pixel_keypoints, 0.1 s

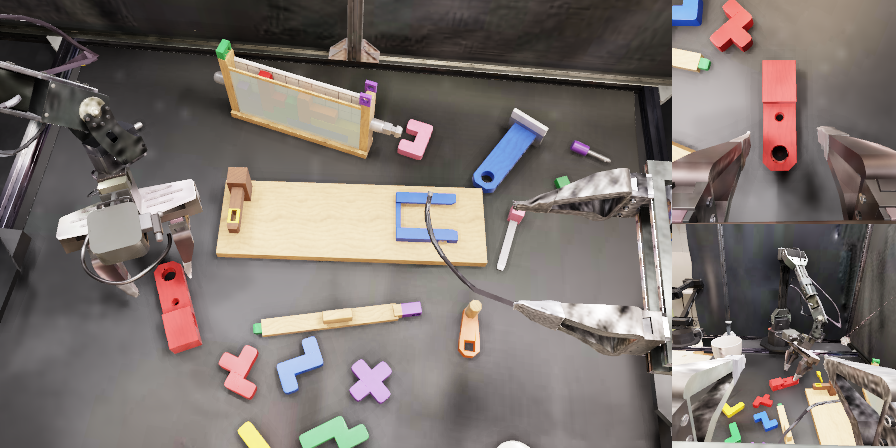R 141 22 427, -99 -9 9, 11 -92 38, 72. L -207 63 698, 16 80 58, -95 29 -14, 57. Camera 699, -1 -43 -90

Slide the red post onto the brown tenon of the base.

R860568500 L290455501296594501357566500
